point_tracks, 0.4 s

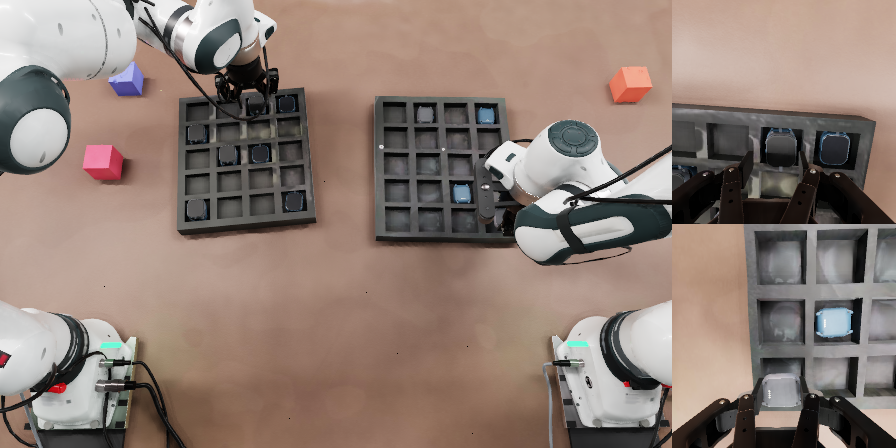R 358 -14 1032, 2 32 95, 1 -95 32, 45. L -196 -289 1134, 0 36 93, 99 -14 5, 57. Camera 1028, -1 -34 -94
0: (521.0, 196.6, 0.918)
1: (503.3, 232.0, 1.021)
2: (500.2, 203.6, 1.042)
10: (244.3, 68.5, 1.022)
11: (269.4, 100.2, 1.136)
12: (237.1, 104.2, 1.132)

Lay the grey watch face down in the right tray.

0: (516.9, 197.1, 0.931)
1: (498.7, 224.2, 1.040)
2: (497.6, 213.5, 1.048)
10: (247.0, 69.6, 1.035)
11: (272.3, 99.7, 1.150)
12: (240.3, 104.6, 1.146)
